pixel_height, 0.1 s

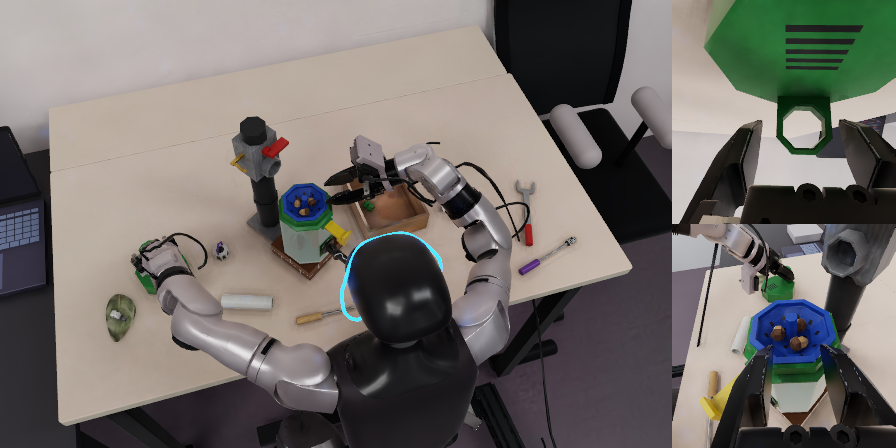R -10 861 603, -92 38 -9, -8 3 100, 32. L -370 1011 562, -44 71 55, -78 0 -63, 57. Camera 1067, 0 85 53, 100 0 0

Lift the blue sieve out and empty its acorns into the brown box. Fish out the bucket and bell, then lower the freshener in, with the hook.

R329191213502498502501 L152251066500499500501
